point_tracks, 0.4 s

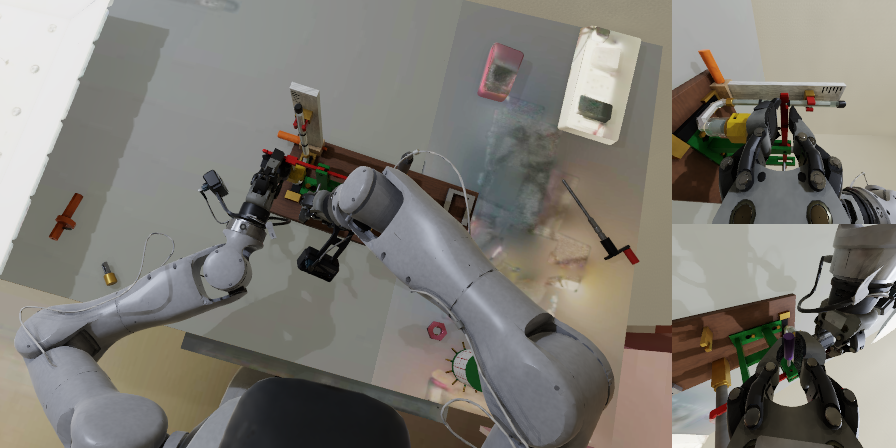R -49 -23 876, -45 5 89, -83 -40 -40, 13. L -116 -134 907, 34 -91 23, 1 -24 -97, 10. Camera 1031, 0 -21 -98
0: (339.3, 207.1, 0.769)
1: (318.0, 215.4, 0.882)
2: (303.7, 208.5, 0.869)
10: (255.3, 211.2, 0.879)
11: (277.2, 154.1, 0.892)
12: (279.0, 159.8, 0.921)

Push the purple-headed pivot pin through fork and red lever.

0: (338.4, 201.1, 0.771)
1: (314.6, 208.8, 0.882)
2: (305.9, 204.6, 0.874)
10: (255.3, 211.2, 0.879)
11: (277.5, 155.1, 0.897)
12: (278.7, 158.9, 0.916)
